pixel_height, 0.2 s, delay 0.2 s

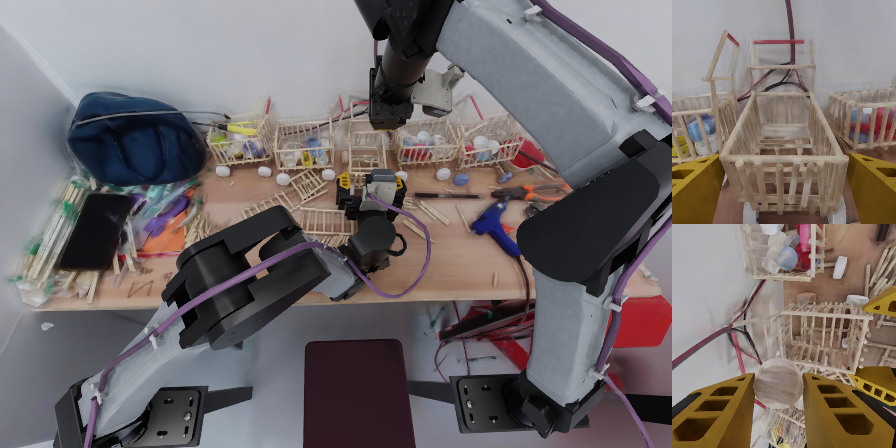R 97 347 420, 2 90 44, -1 44 -90, 29. L 83 467 362, 0 -6 100, 100 2 1, 81. Camera 540, 3 88 47, 100 -3 0

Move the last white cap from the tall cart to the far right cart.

R413084246511495496496 L366175074500503500496
